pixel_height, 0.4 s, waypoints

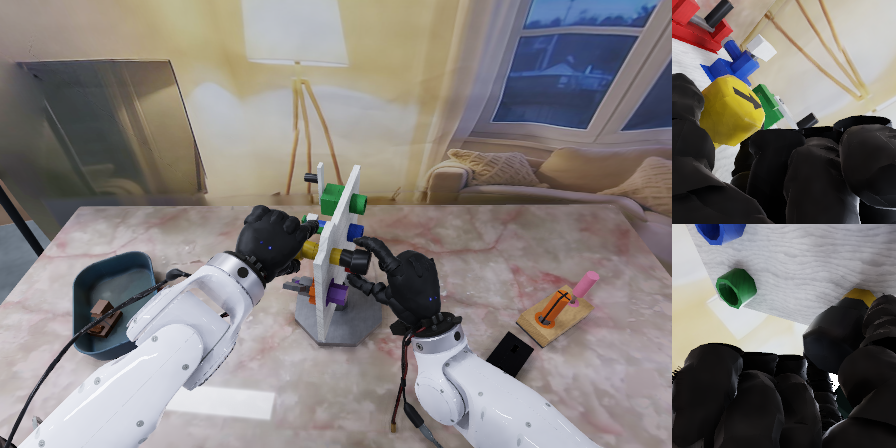R 38 454 372, -96 -2 28, -22 68 -70, 34, tips -17 -127 181, -16 -175 184, -18 -134 104, -4 -136 98, 14 -135 95. L -62 453 399, 47 81 36, 20 -49 85, 34, tips 7 128 197, 8 176 185, 1 131 108, 14 131 99, 30 132 94. Camera 720, 0 71 71, 100 0 0

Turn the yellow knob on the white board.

R357260267500500499527t485512503i488486505l500500500 L301248268500501499527t482486504i488514505
